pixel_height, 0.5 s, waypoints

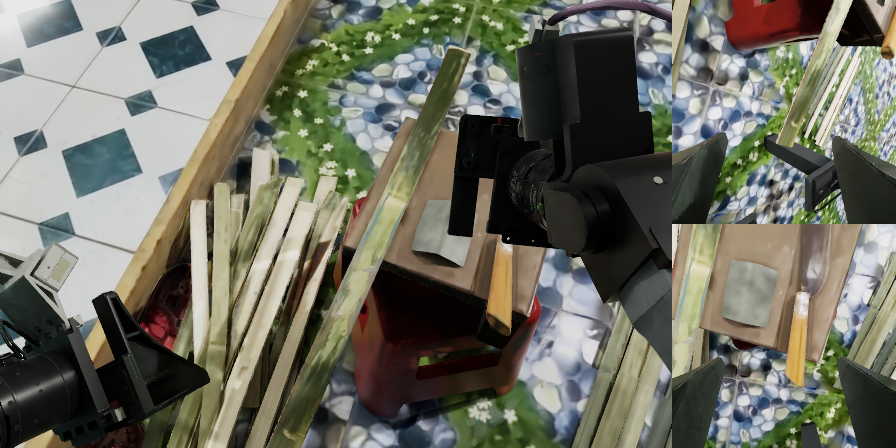R 167 461 294, 9 75 65, 99 -1 -12, 86. L -154 523 151, 54 62 56, 73 -68 4, 79. Camera 602, 0 85 52, 100 0 0

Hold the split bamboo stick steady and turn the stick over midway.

R473209082510520498496 L229394037513502447494
